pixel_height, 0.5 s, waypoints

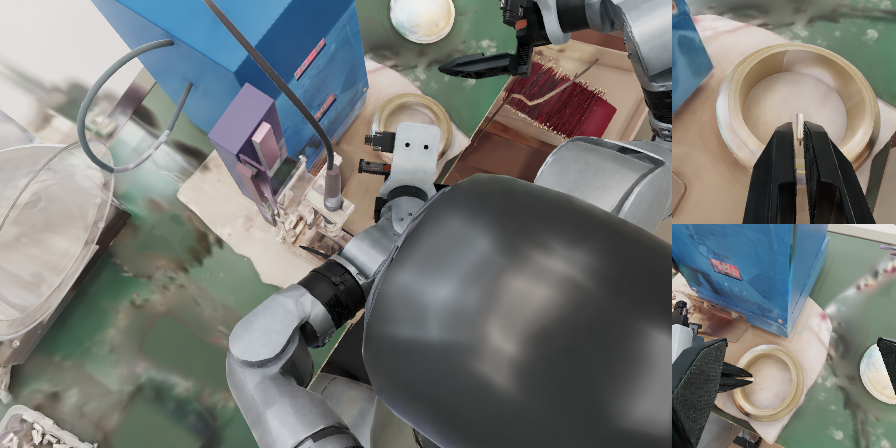R 122 523 318, -80 59 14, 20 4 98, 82. L 96 680 254, 12 57 82, 99 -3 -12, 4. Camera 718, 0 98 22, 100 0 0

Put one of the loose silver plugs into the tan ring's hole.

L415143042501501499496
